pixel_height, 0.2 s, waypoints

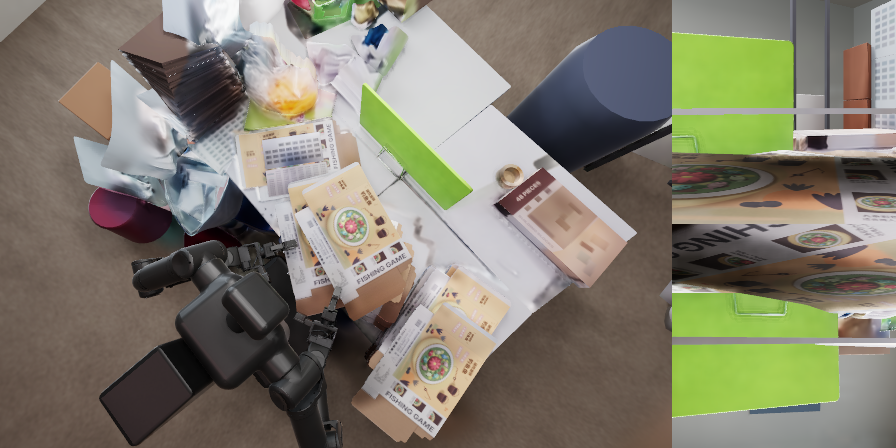R 6 1332 -11, 33 0 94, -1 -100 0, 4. L -174 1333 177, 96 1 29, -1 100 0, 41. Camera 1484, 0 98 19, 100 0 0

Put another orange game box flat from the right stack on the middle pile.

R337289151500498500496 L294244151500500500501
